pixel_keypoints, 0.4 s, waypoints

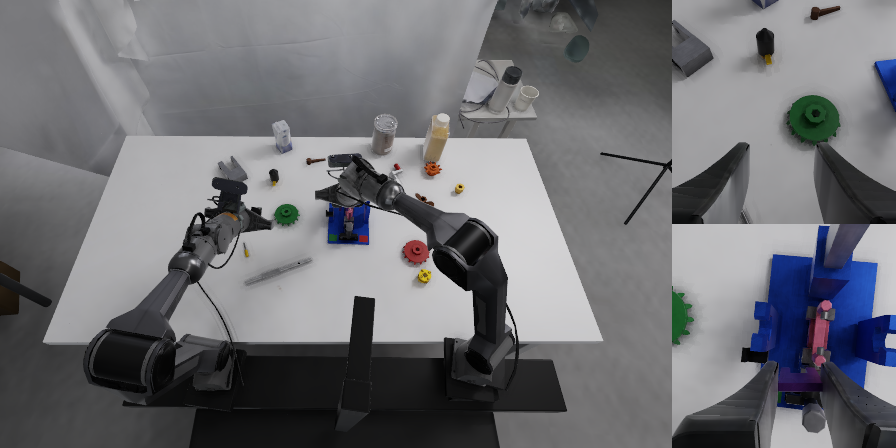R 24 -61 965, -8 16 98, 100 -3 9, 25. L -212 -33 898, 14 -28 95, 98 20 -9, 35. Camera 927, 2 -52 -85

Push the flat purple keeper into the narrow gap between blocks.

R516453524510473523518473518 L395500503424483504406478503
